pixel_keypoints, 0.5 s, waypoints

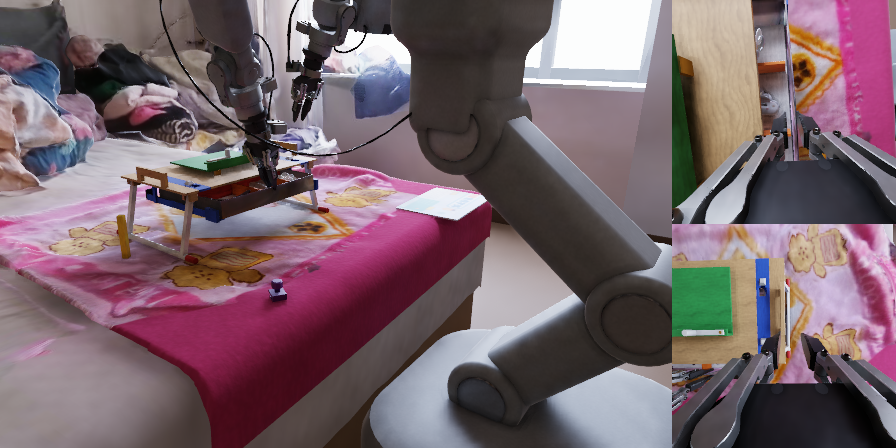R -101 -291 1463, -27 81 52, 63 -26 73, 31. L -155 -92 1281, 17 83 53, 78 21 -58, 13. Camera 466, 0 -94 -33

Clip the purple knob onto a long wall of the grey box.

R474279500456343498471340502 L429363460446436470424426474
